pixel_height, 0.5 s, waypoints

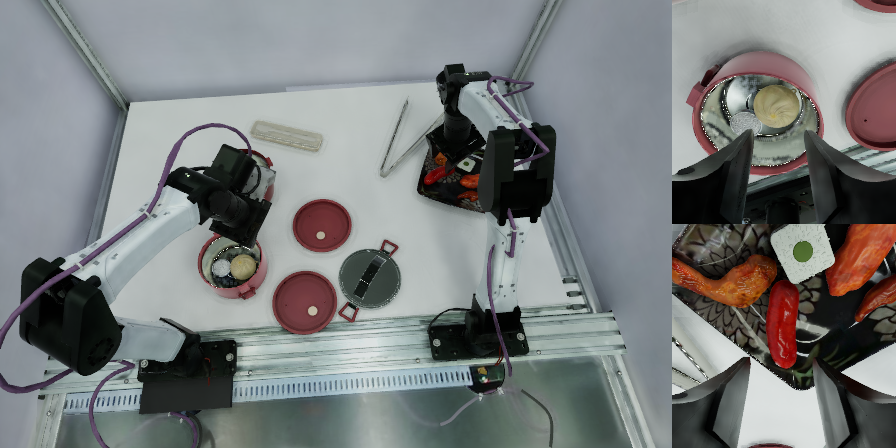R 255 811 599, 22 97 12, 50 -1 -87, 54. L -210 765 367, 12 95 27, 90 1 -43, 44. Camera 888, -2 89 46, 100 2 0

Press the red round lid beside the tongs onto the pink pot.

R444160077500500500501 L322225060493535503501
